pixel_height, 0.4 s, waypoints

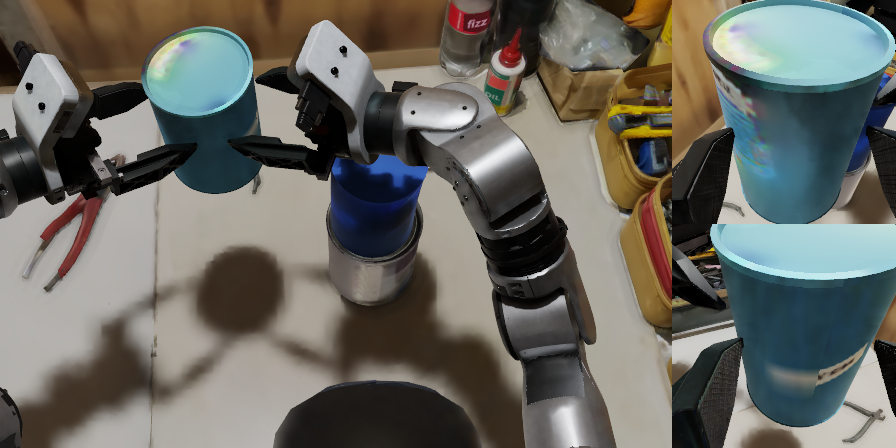R -71 509 352, -92 27 29, 31 1 95, 61. L -144 502 342, 79 27 54, 57 0 -82, 64. Camera 864, -1 90 44, 100 1 0

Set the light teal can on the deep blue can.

R259105379502492503495 L207105383503511498494
